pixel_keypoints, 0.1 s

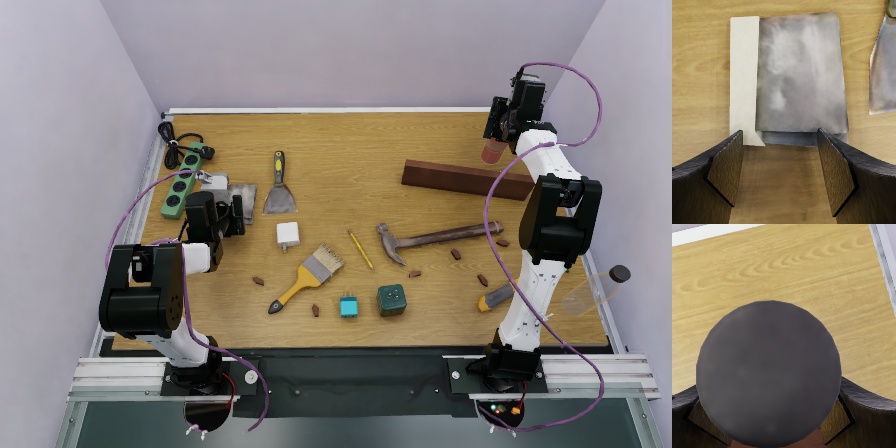R 431 -243 1082, 20 -38 90, 97 20 -13, 54. L -276 -22 1066, 0 -49 87, 100 1 0, 59. Camera 942, 0 -50 -87

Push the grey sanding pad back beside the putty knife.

R674365490660343483673347488 L385497519409461516382462516
